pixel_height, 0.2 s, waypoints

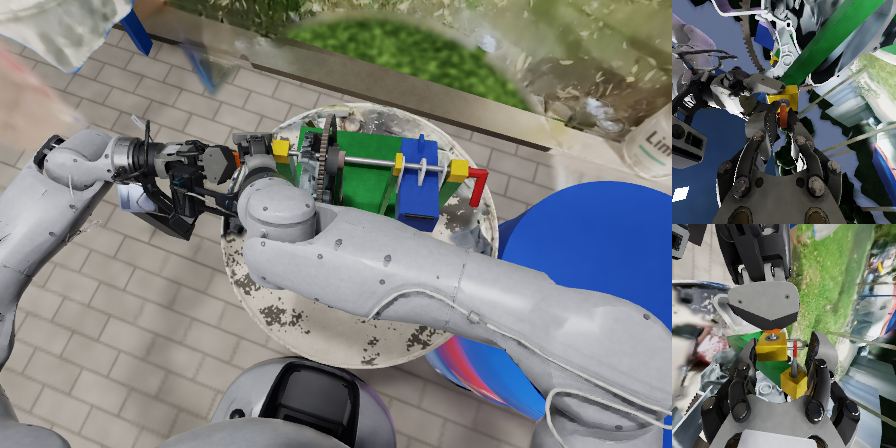R -140 571 285, -33 62 71, 8 -73 67, 67. L -174 581 282, 100 0 0, 1 65 76, 8. Camera 805, 0 96 28, 100 0 0

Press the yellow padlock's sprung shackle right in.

R251156234500500500459 L231160222497500500492
